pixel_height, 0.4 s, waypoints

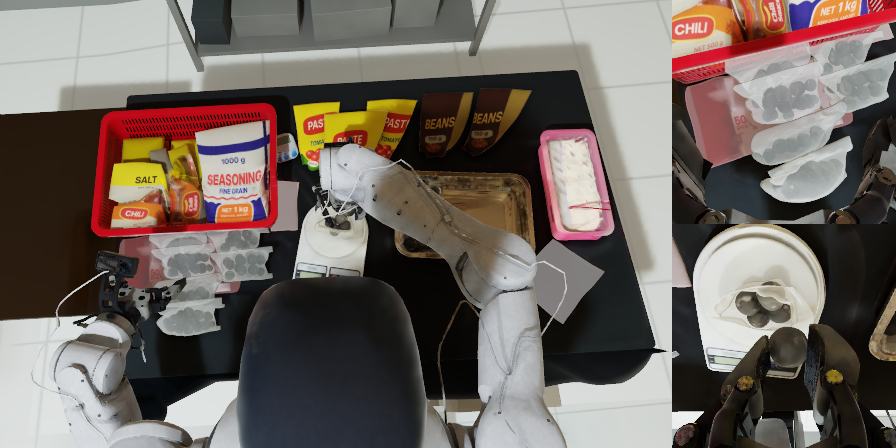R 9 1138 423, 1 100 7, 100 -1 5, 27. L -388 1067 259, 18 57 80, 98 -3 -20, 120. Camera 1262, -2 95 32, 100 2 0

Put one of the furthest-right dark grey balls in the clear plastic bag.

R348214091499500501498
